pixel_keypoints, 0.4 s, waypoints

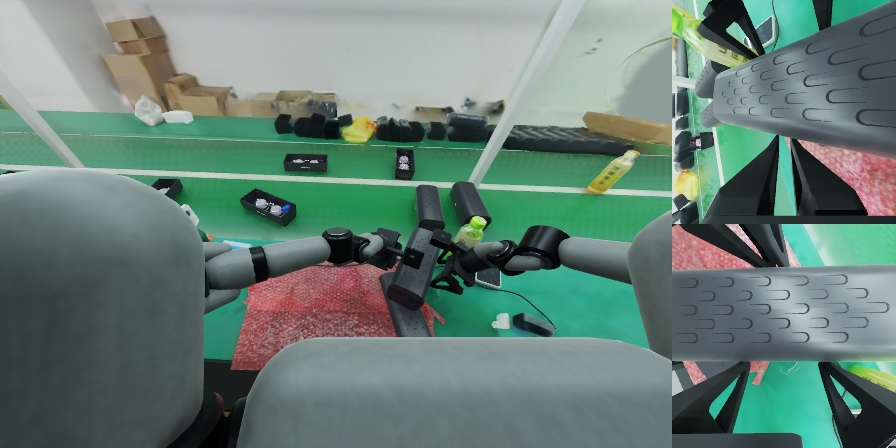R 279 134 621, -44 44 78, 48 -61 63, 84. L 175 92 647, 63 34 70, -38 92 -10, 13. Base. Camera 648, 1 -70 -71

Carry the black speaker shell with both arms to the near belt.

R641551500596593504604553496 L539531500558558499564538501 B516499518
